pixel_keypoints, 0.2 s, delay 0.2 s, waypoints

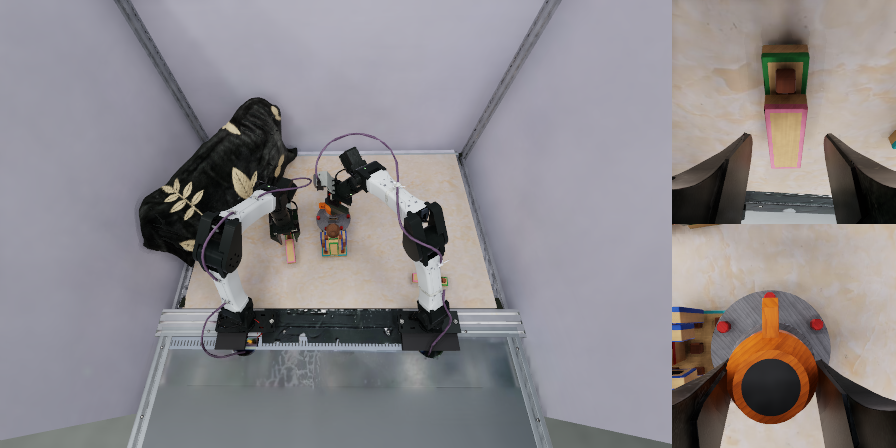R -13 -69 989, -69 34 64, -2 -89 45, 60. L -180 58 1026, 3 46 89, 98 -17 5, 53. Camera 979, -2 -48 -88

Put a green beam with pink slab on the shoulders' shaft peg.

R520451493495478500495465482 L447506517461525515445529515
